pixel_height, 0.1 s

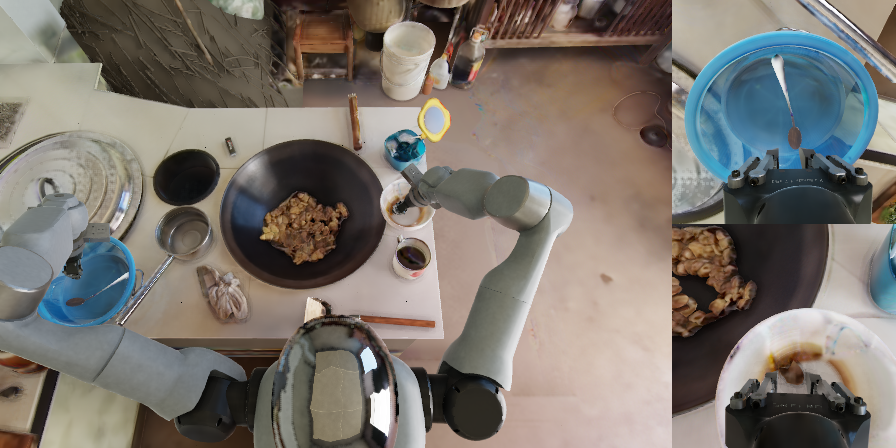R 182 1181 604, -23 94 25, 76 1 65, 33. L -722 1016 330, -40 91 -12, 28 0 -96, 25. Camera 1210, -2 91 42, 100 2 0

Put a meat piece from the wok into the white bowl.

R397208030500500500509 L078273194500500500500
